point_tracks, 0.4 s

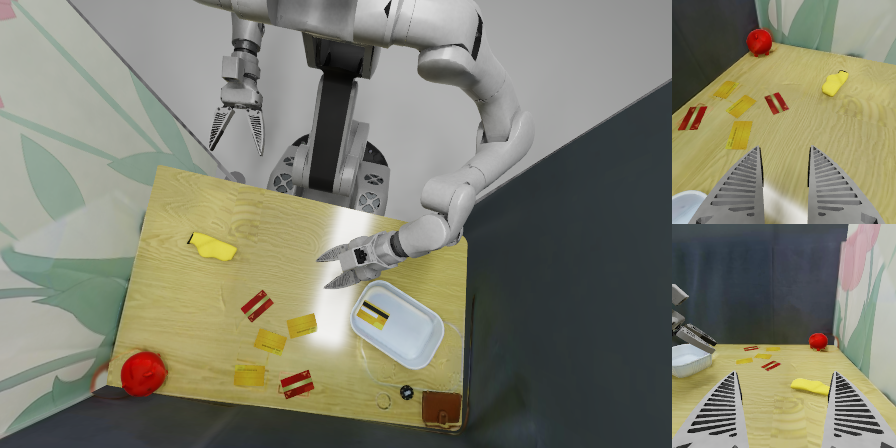R -259 -193 832, -10 99 2, -99 -10 2, 119. L -27 127 838, -66 34 66, -29 -94 19, 62. Base. Camera 993, 0 -19 -98
0: (240.5, 103.4, 0.829)
1: (262.6, 152.3, 0.830)
2: (209.8, 147.1, 0.833)
10: (358.3, 260.5, 0.758)
11: (321.3, 257.6, 0.846)
12: (330.1, 287.9, 0.830)
base: (0.000, 0.000, 0.000)

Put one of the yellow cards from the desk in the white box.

0: (240.5, 103.4, 0.829)
1: (262.5, 152.3, 0.830)
2: (209.8, 147.1, 0.833)
10: (358.2, 260.4, 0.758)
11: (321.1, 257.5, 0.846)
12: (330.1, 288.1, 0.830)
base: (0.019, -0.002, -0.001)
